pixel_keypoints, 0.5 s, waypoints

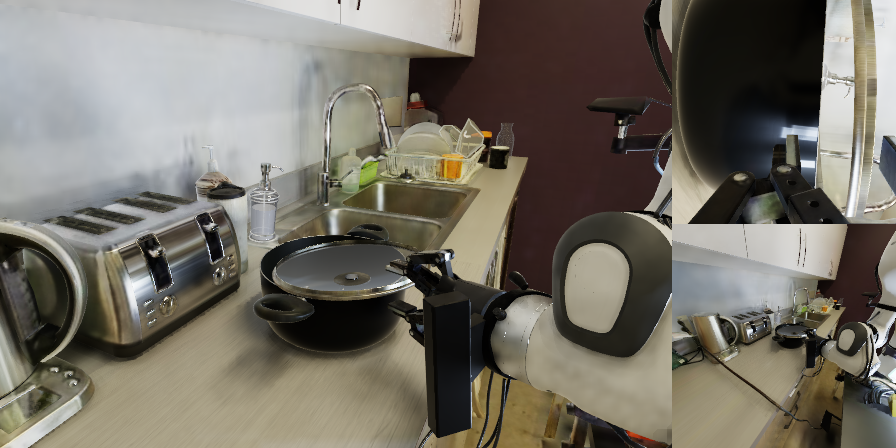R 84 87 587, -57 -14 81, -8 -97 -22, 50. Camera 396, 0 -94 -33

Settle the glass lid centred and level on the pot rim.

R626629510557623507556558510
